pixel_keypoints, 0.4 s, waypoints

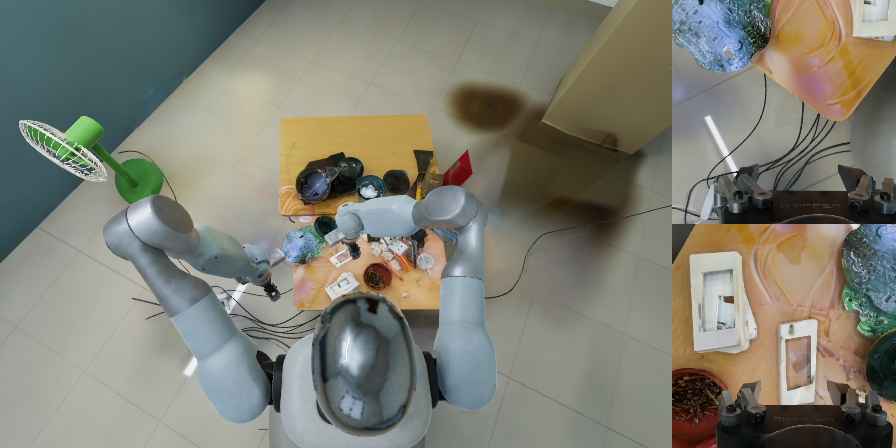R 47 103 1355, 0 40 92, -53 -78 34, 69. L -227 224 1238, 0 40 92, 59 74 -33, 82. Camera 1358, 0 -40 -92

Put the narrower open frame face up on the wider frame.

R514520503519549504507525501 L428583500444616499426577501
